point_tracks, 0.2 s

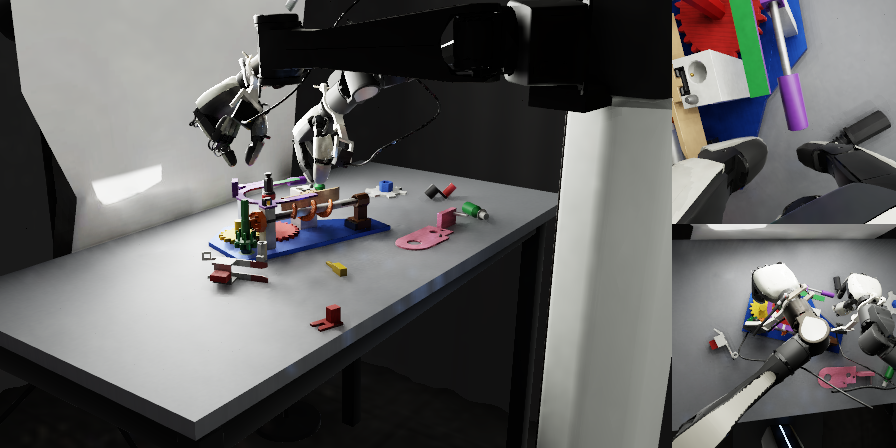R -43 -94 1611, -10 99 4, -41 -8 91, 21, tips -13 -96 79, -12 -48 84, -23 -74 14, -41 -74 7, -58 -73 -5. L -175 -115 1436, 16 91 39, -97 7 24, 15, tips 14 -92 77, 14 -51 76, 18 -72 14, 35 -73 4, 53 -71 -3. Camera 492, 0 -95 -31
0: (321.0, 120.0, 1.607)
1: (318.8, 178.4, 1.592)
2: (311.2, 177.9, 1.630)
3: (-0.013, -0.096, 0.079)
4: (-0.012, -0.048, 0.084)
5: (-0.023, -0.074, 0.014)
6: (-0.041, -0.074, 0.007)
7: (-0.058, -0.073, -0.005)
10: (226.6, 98.1, 1.390)
11: (231.8, 162.3, 1.441)
12: (250.0, 160.6, 1.432)
13: (0.014, -0.092, 0.077)
14: (0.014, -0.051, 0.076)
15: (0.018, -0.072, 0.014)
16: (0.035, -0.073, 0.004)
17: (0.053, -0.071, -0.003)

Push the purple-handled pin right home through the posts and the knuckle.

0: (320.6, 120.8, 1.611)
1: (317.9, 177.7, 1.582)
2: (310.9, 179.3, 1.627)
3: (-0.013, -0.095, 0.079)
4: (-0.013, -0.049, 0.084)
10: (232.1, 100.8, 1.388)
11: (236.9, 166.0, 1.436)
12: (257.6, 164.3, 1.419)
13: (0.014, -0.092, 0.076)
14: (0.014, -0.050, 0.076)
